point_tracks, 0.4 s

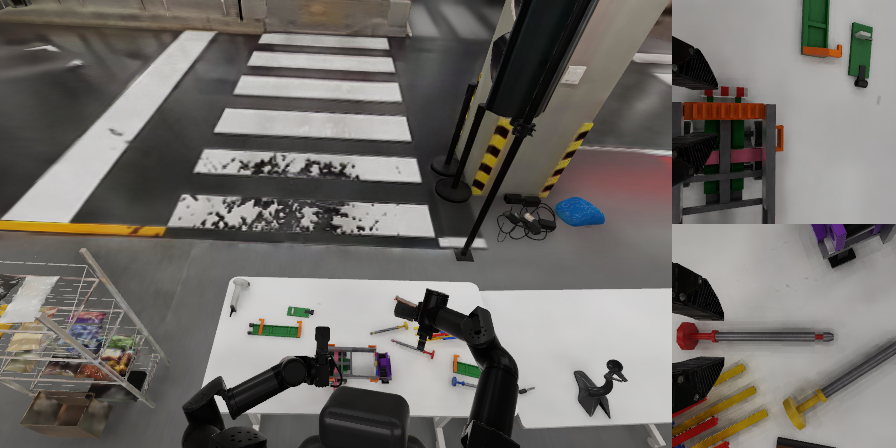R 347 480 1388, 3 71 71, 38 -66 65, 34. L -53 520 1274, -3 31 95, 100 3 2, 41. Camera 1398, 3 -69 -72
0: (426.1, 327.7, 1.303)
1: (420.0, 348.3, 1.371)
2: (422.9, 336.5, 1.406)
10: (321.5, 366.6, 1.160)
11: (330.0, 363.8, 1.275)
12: (313.6, 363.5, 1.273)

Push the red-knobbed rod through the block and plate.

0: (425.9, 329.3, 1.310)
1: (419.9, 349.5, 1.378)
2: (422.7, 338.1, 1.412)
